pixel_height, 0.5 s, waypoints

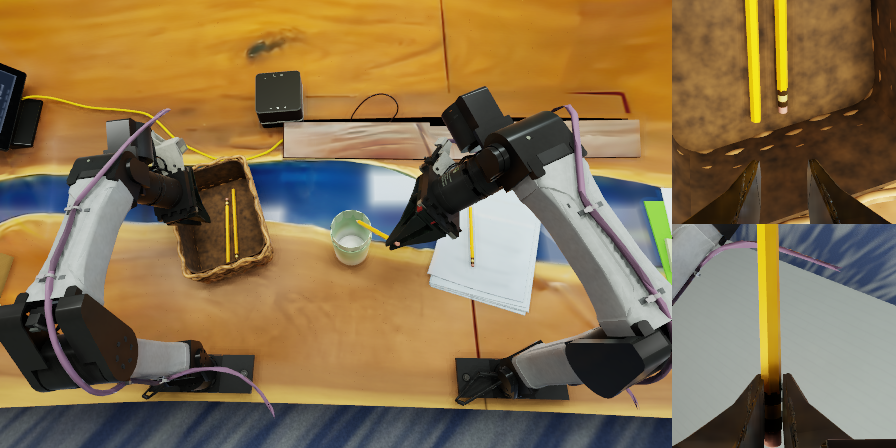R 65 555 194, -69 70 -17, 69 58 -44, 6. L -308 708 301, 20 94 28, 96 -25 14, 18. Camera 851, -4 93 37, 100 4 0

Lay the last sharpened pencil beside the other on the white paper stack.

R434241275533502481494 L201217143500500500501
